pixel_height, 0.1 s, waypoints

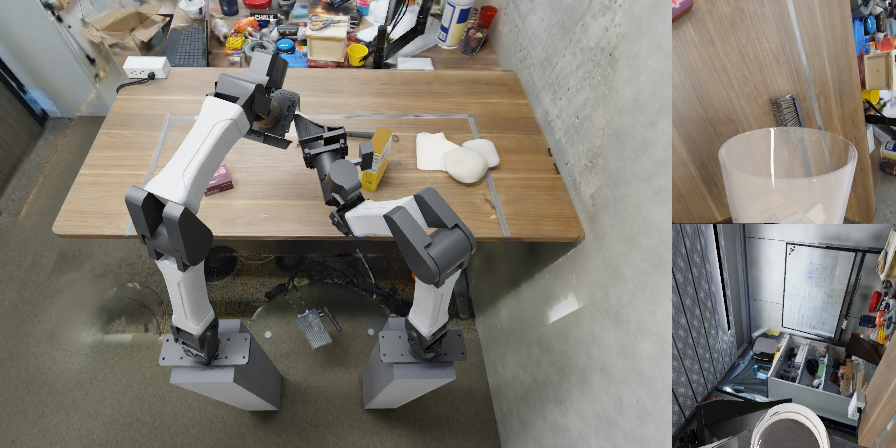R -77 587 612, -24 -26 93, 6 96 28, 74. L -91 594 627, 2 77 63, 27 -61 74, 67. Camera 861, 1 85 52, 100 -1 0

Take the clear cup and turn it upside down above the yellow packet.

R299128273499500500459 L293126268499502500460
